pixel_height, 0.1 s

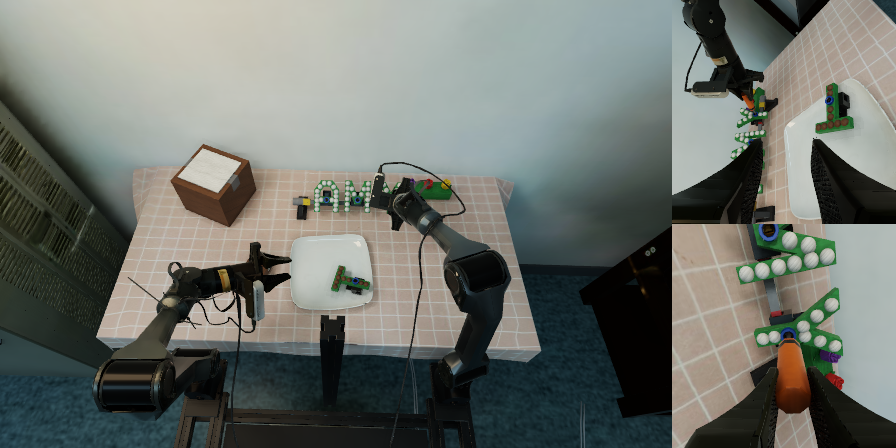R 193 884 644, 3 78 62, 19 -62 76, 20. L -105 811 397, 87 32 37, -1 77 -64, 34. Camera 1019, 2 84 54, 100 -2 0

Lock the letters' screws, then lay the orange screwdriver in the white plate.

R396205131500549543480 L285268208500500500501
